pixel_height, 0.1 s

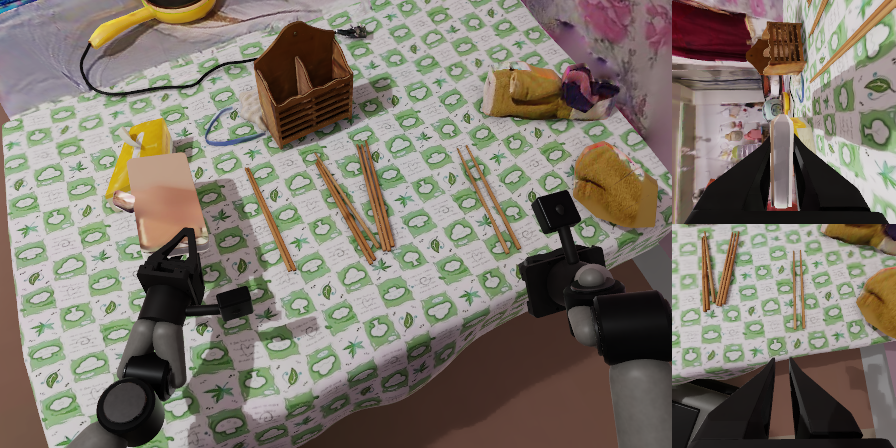R 263 697 307, -16 81 56, 96 0 28, 17. L -208 701 352, 12 14 98, -3 99 -14, 21. Camera 809, 0 88 47, 100 0 0

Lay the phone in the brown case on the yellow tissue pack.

R531268111500500500501 L171206112504483499479
